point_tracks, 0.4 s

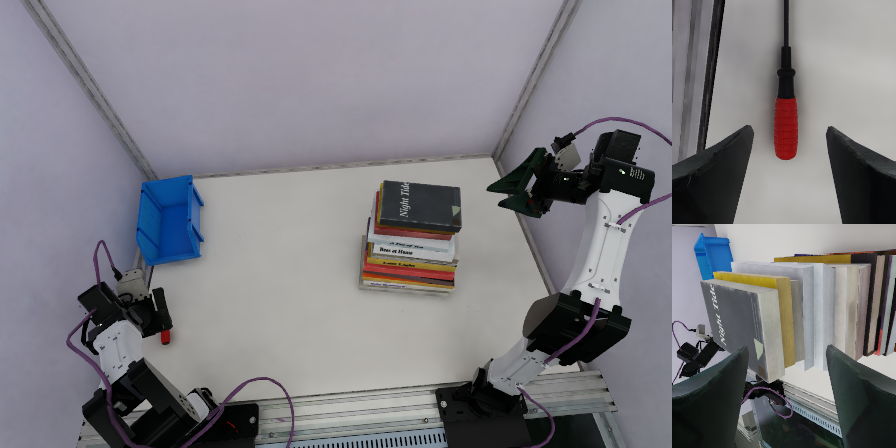R 346 -64 788, -57 -21 80, 63 51 59, 56. L -449 245 941, -15 0 99, 96 -26 14, 52. Camera 976, -2 -54 -84
0: (559.6, 202.7, 0.693)
1: (493.2, 183.1, 0.766)
2: (506.8, 203.2, 0.811)
10: (139.9, 335.4, 0.822)
11: (172.3, 317.1, 0.946)
12: (142.9, 325.7, 0.935)

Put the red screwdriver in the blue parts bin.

0: (559.7, 202.8, 0.693)
1: (493.2, 183.1, 0.766)
2: (506.8, 203.3, 0.810)
10: (141.8, 337.4, 0.831)
11: (173.3, 319.1, 0.955)
12: (144.7, 327.4, 0.945)
